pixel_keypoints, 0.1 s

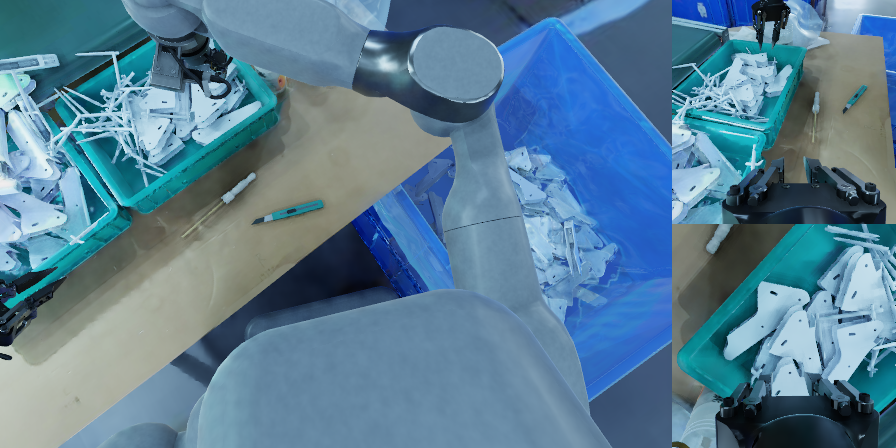R -232 -265 831, -9 2 100, -99 -14 -8, 35. L -417 77 677, 44 -46 77, 82 55 -13, 21. Camera 857, 0 -24 -97

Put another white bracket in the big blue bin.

R361247509392288508359281508 L142654500233590500211565501
